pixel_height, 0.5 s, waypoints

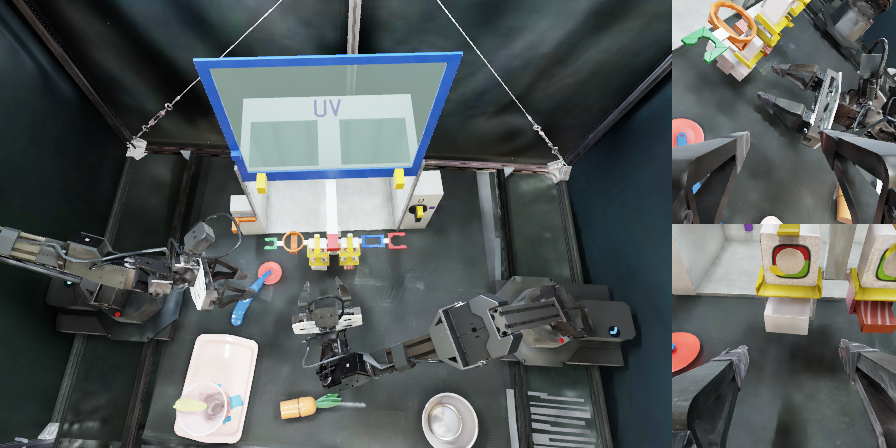R -25 926 242, -12 25 96, 99 -3 13, 61. L -175 814 213, 85 53 7, 40 -54 -74, 51. Camera 1000, 1 92 39, 100 -1 0

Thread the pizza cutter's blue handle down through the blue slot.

R345290114486431497501 L238305087505461554499
